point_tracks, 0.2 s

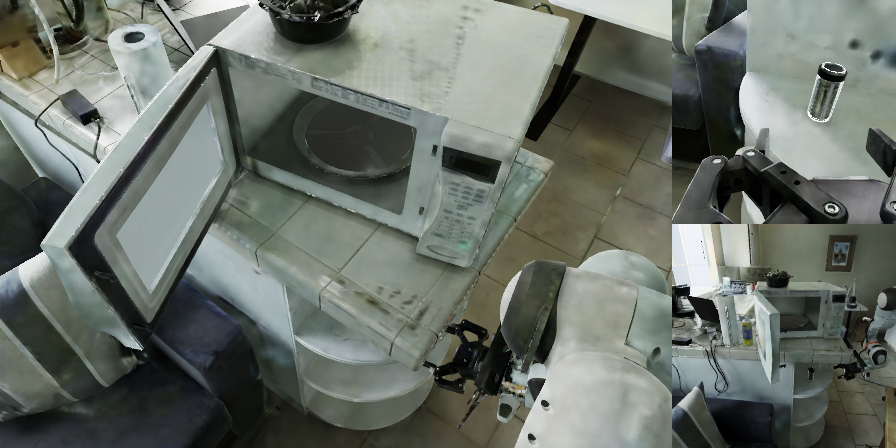R 203 258 1042, -79 -21 58, 51 -75 42, 85. Camera 1073, 0 -62 -79
0: (483.5, 364.7, 0.973)
1: (419.3, 364.9, 1.020)
2: (440.1, 323.2, 1.064)

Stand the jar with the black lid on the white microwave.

0: (456.0, 356.1, 1.021)
1: (395.8, 342.4, 1.066)
2: (424.4, 310.6, 1.112)
